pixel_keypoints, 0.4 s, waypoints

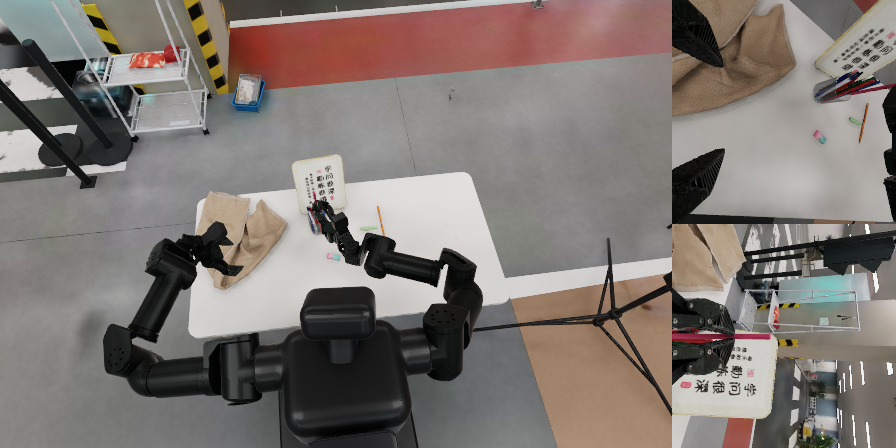R -68 -73 1430, -48 -67 57, 87 -44 22, 6. L -334 114 1392, 52 14 84, 47 77 -43, 95. Camera 1437, -2 -48 -88

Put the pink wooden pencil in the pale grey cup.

R498515532482485535486483533 L380544500
